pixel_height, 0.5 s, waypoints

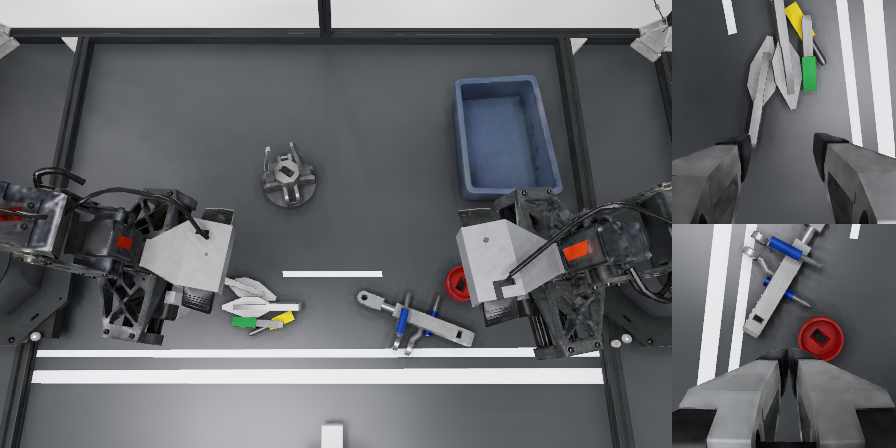R 159 506 79, -31 95 -5, -16 0 99, 0. L -165 542 96, 27 96 -4, -15 0 -99, 35. Camera 704, -1 96 29, 100 1 0

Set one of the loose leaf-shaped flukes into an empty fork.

R490290199500500500500 L217276052506521531499
